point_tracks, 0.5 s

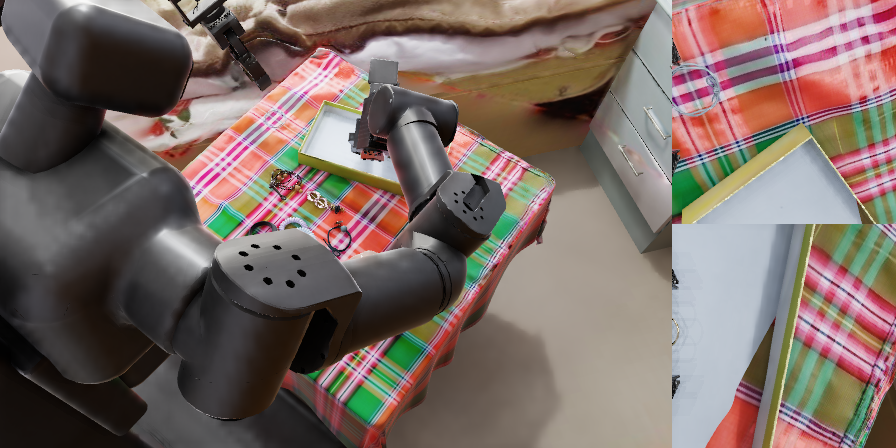R 82 -150 1214, 7 4 100, 99 13 -7, 21. L -153 -289 1196, 42 55 72, 48 54 -69, 16. Camera 990, 0 -51 -86
0: (376.3, 139.6, 1.094)
1: (366.1, 149.1, 1.216)
2: (386.3, 151.5, 1.213)
10: (226.4, 33.1, 1.109)
11: (263.1, 83.3, 1.183)
12: (256.2, 76.7, 1.208)

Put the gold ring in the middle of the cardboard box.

0: (375.3, 142.0, 1.100)
1: (361.8, 150.3, 1.221)
2: (389.2, 153.5, 1.217)
10: (226.4, 33.2, 1.110)
11: (263.2, 83.4, 1.183)
12: (256.1, 76.8, 1.208)
